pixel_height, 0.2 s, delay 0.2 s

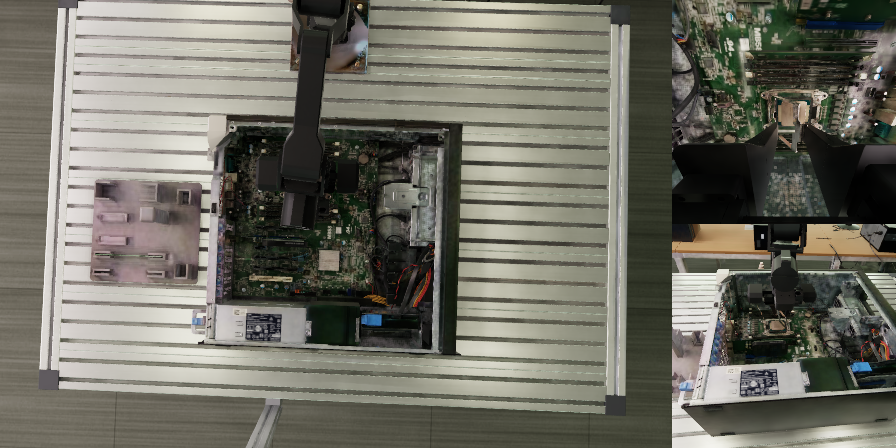R -51 1316 149, 0 100 0, -100 0 4, 29. Camera 1399, 0 100 5, 100 0 0

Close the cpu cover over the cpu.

R303179072500499500501
